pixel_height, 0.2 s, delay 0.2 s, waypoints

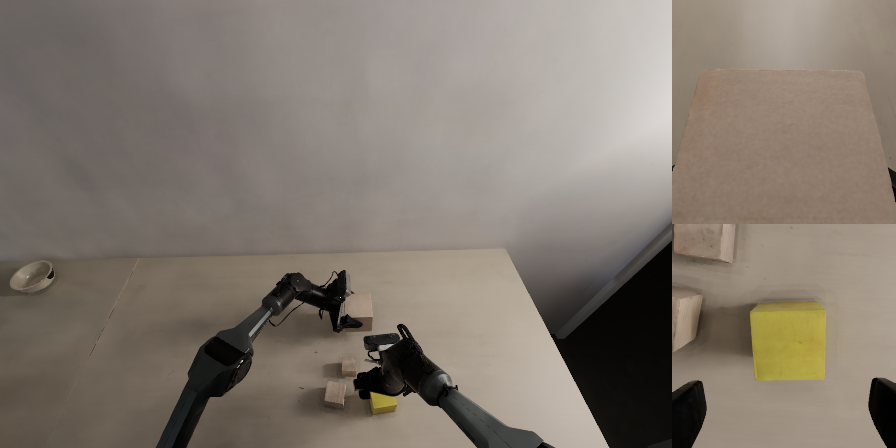R 111 820 263, -4 100 8, 99 3 12, 95. L 51 858 487, 80 59 -1, 2 -4 -100, 80. Camera 950, -1 71 70, 100 1 0

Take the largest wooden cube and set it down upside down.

R387389120501499497499 L358311092505501502459
